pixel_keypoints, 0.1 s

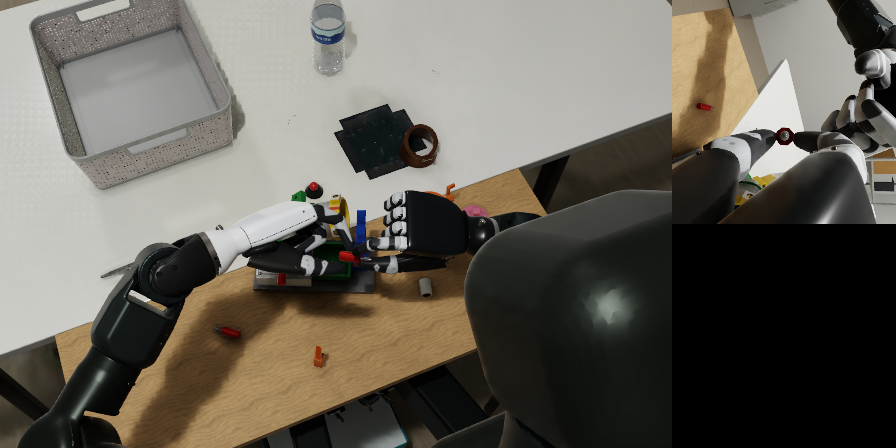R 26 46 960, -93 34 10, -30 -57 -76, 12, tips -22 59 215, -15 89 209, -21 60 145, -42 70 137, -64 81 133. L 13 43 892, 92 40 -1, 37 -84 40, 20, tips 24 97 184, 18 139 182, 26 99 132, 45 106 120, 66 117 112. Camera 1107, 0 -48 -88

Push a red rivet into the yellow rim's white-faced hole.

R603506500522556495517545505t500500500i500500500 L425508522518528505506577499t500501500i500500500
